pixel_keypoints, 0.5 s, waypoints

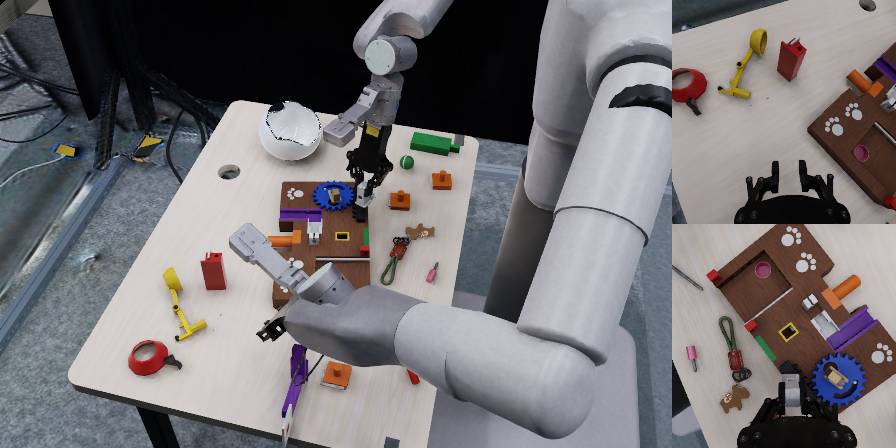R 53 -70 1289, -17 87 46, -80 -40 45, 16. L -95 153 1103, -37 21 91, 66 -63 41, 25. Camera 984, 0 -69 -72

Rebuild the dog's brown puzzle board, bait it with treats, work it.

R503355496502448496492445487 L466630500450629499434654501
